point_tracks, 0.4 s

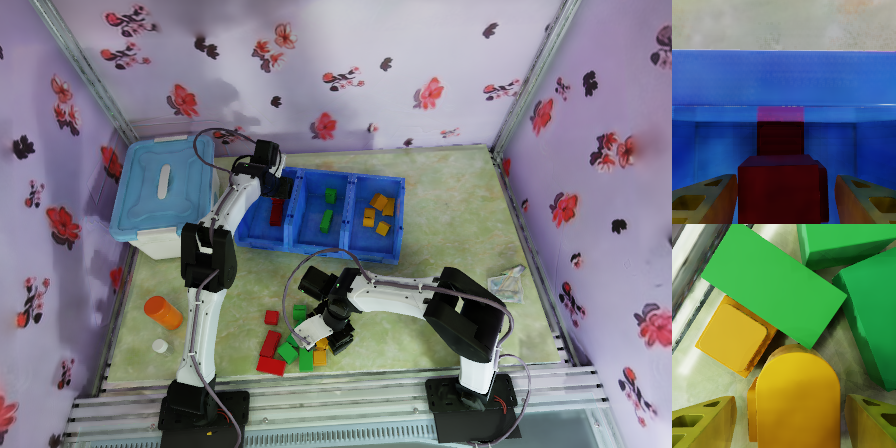R -26 278 914, -26 68 69, -60 -67 44, 55. L -174 -104 1121, 10 4 99, 99 10 -10, 49. Camera 953, -2 -53 -85
0: (338.0, 312.0, 0.831)
1: (334.3, 349.4, 0.898)
2: (316.6, 325.0, 0.930)
10: (267.3, 183.8, 1.002)
11: (289.5, 190.6, 1.118)
12: (267.4, 188.5, 1.124)

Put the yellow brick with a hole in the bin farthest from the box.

0: (338.0, 312.5, 0.838)
1: (328.1, 340.1, 0.917)
2: (323.4, 333.6, 0.926)
10: (264.6, 183.5, 0.987)
11: (287.1, 191.4, 1.103)
12: (264.8, 188.9, 1.109)
